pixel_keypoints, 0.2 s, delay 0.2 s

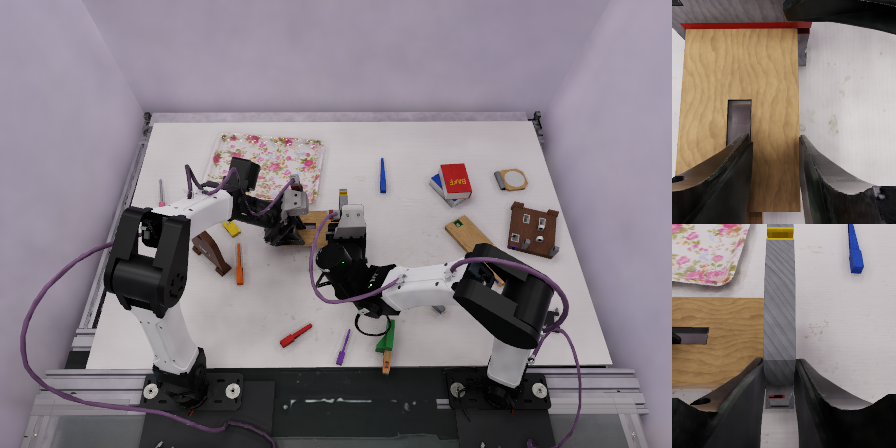R 19 20 990, -3 -69 72, 100 -2 2, 18. L -78 22 1021, 85 25 46, 3 85 -53, 34. Camera 952, 0 -53 -85

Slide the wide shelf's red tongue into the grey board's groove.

R511576500501514500515513500 L416495501465520509465509492
